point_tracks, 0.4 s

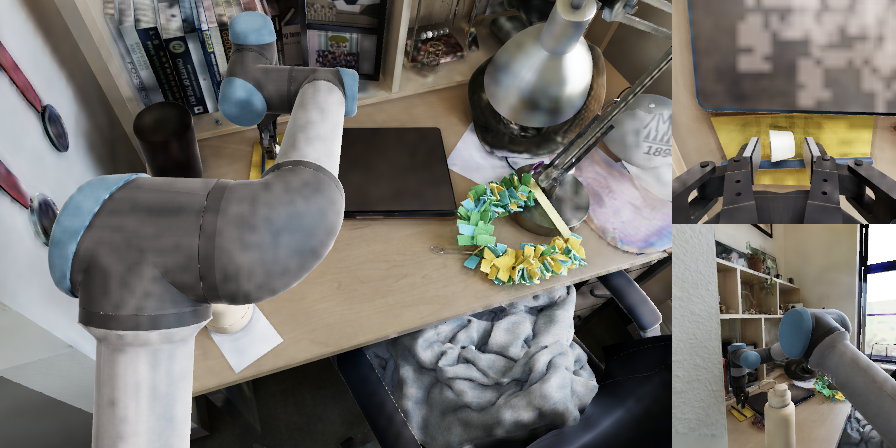R -142 -173 1002, 0 54 84, 4 84 -54, 37. Camera 787, 0 -54 -84
0: (264.7, 104.8, 0.901)
1: (272.3, 136.5, 1.017)
2: (271.4, 155.7, 0.987)

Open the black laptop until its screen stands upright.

0: (264.6, 91.0, 0.860)
1: (272.5, 123.4, 0.979)
2: (271.6, 145.2, 0.947)
